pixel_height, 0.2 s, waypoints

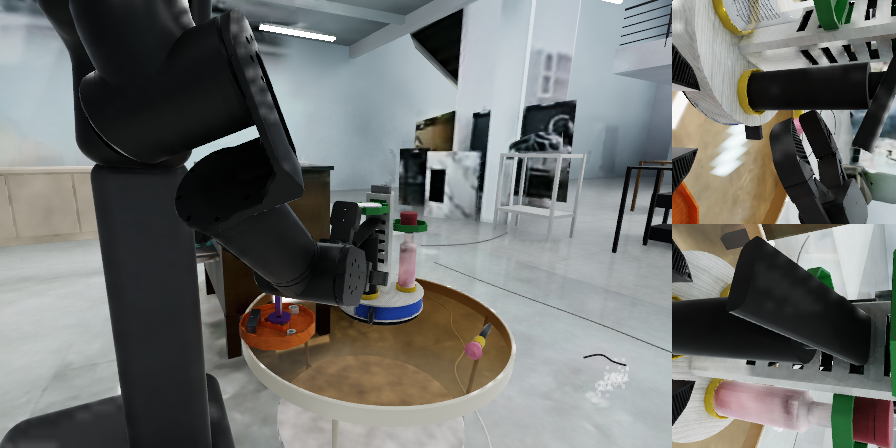R 64 268 710, 32 37 87, 94 -1 -35, 68. L -65 296 781, 84 32 -44, -47 4 -88, 41. Camera 377, 0 21 98, 100 -1 0

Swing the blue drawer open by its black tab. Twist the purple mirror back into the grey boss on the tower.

R364283105487498505464 L304276086503516502499
